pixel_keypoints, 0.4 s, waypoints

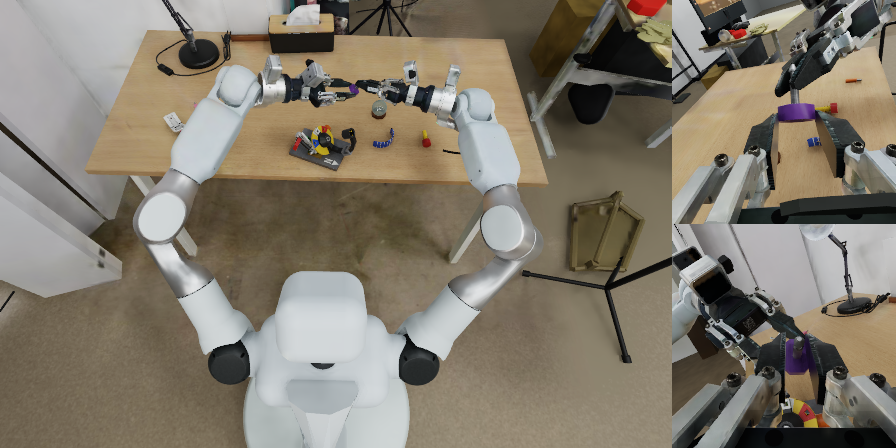R 63 -368 936, -96 -26 13, 27 -63 73, 16. L 39 -357 949, 91 -13 39, 24 94 -25, 28. Camera 877, 1 -48 -88

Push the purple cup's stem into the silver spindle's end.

R577310497531300494534291500 L472299500516309502513292498
